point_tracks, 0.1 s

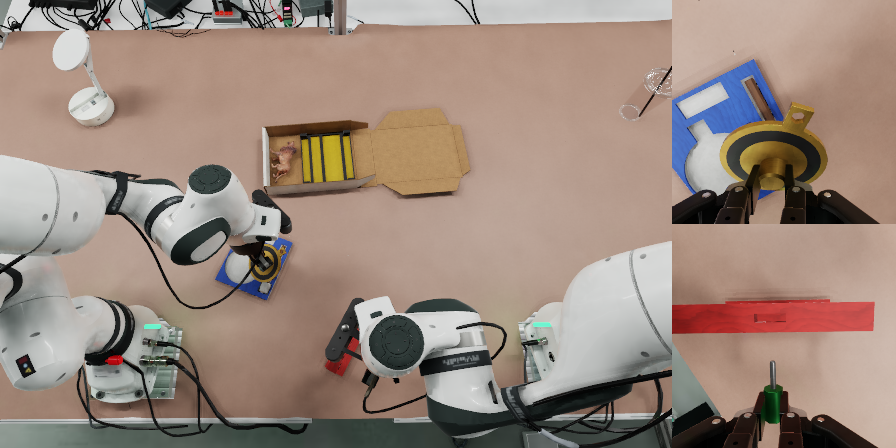R 93 278 842, 3 35 94, 48 -83 29, 16. L -187 95 970, 7 50 86, 66 62 -41, 24. Camera 1037, -1 -34 -94
0: (385.1, 352.7, 0.730)
1: (376.2, 362.9, 0.837)
2: (383.7, 347.4, 0.847)
10: (246.5, 239.9, 0.867)
11: (264.8, 268.8, 0.961)
12: (254.2, 256.8, 0.979)

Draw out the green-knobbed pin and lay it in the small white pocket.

0: (385.1, 352.7, 0.730)
1: (377.8, 359.6, 0.839)
2: (382.1, 350.7, 0.845)
10: (242.6, 231.4, 0.877)
11: (255.1, 259.7, 0.974)
12: (249.0, 255.5, 0.980)
